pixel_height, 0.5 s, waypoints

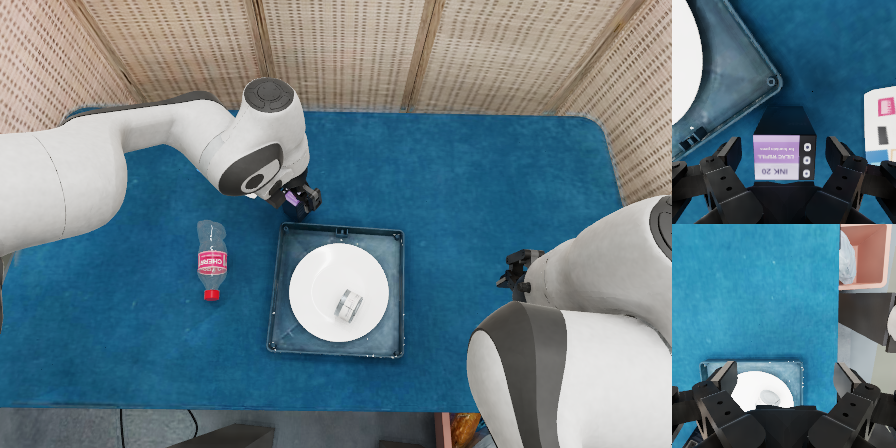R 238 574 92, 0 100 1, -8 1 -100, 85. L -88 790 381, 1 100 0, -78 1 62, 75. Camera 875, 0 93 37, 100 0 0

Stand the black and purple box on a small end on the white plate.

L294196087500500501467
